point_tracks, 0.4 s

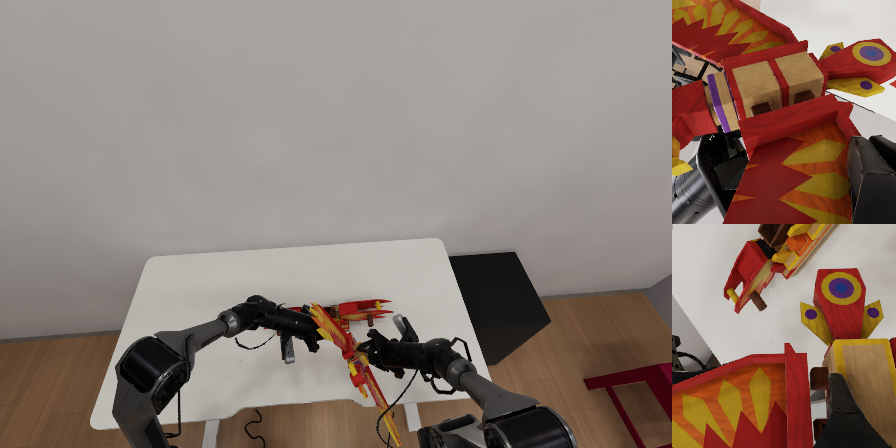R 77 335 835, -65 25 72, 52 83 19, 31. L -10 290 847, 83 36 42, -23 -47 85, 3. Camera 1073, -1 -63 -77
0: (402.5, 354.3, 0.749)
1: (360.7, 344.9, 0.830)
2: (370.6, 359.5, 0.840)
10: (291.9, 323.0, 0.796)
11: (331.3, 330.3, 0.857)
12: (333.2, 336.8, 0.837)

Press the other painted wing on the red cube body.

0: (402.5, 354.3, 0.749)
1: (363.7, 349.4, 0.833)
2: (367.6, 355.2, 0.837)
10: (292.9, 324.5, 0.798)
11: (332.2, 331.9, 0.857)
12: (333.9, 337.7, 0.840)
